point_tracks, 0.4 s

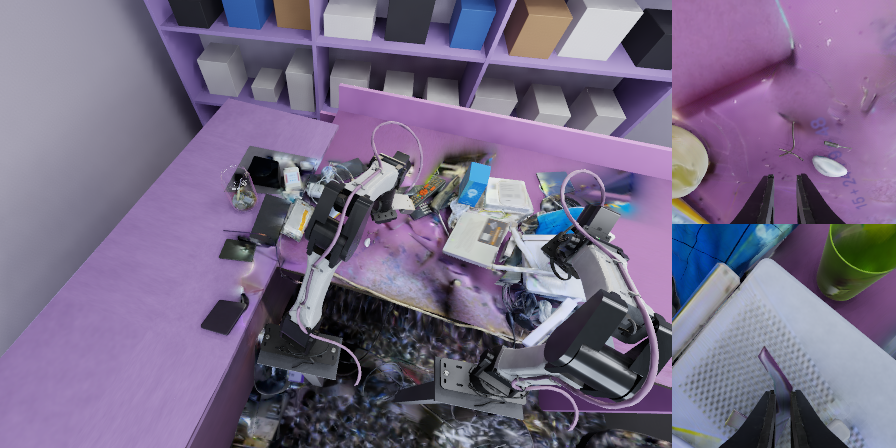R 606 90 784, 52 18 84, 54 69 -48, 7. L 133 -15 927, 2 48 88, 22 85 -48, 11. Camera 831, 0 -53 -85
0: (571.7, 253.3, 0.684)
1: (560.2, 254.1, 0.791)
2: (569.6, 261.8, 0.778)
10: (382.9, 197.8, 0.822)
11: (379.8, 223.5, 0.919)
12: (377.0, 215.1, 0.934)

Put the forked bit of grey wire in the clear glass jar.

0: (601.9, 258.1, 0.679)
1: (593.3, 253.0, 0.779)
2: (600.8, 258.6, 0.770)
10: (380.3, 203.0, 0.840)
11: (376.0, 229.6, 0.933)
12: (373.3, 221.8, 0.948)
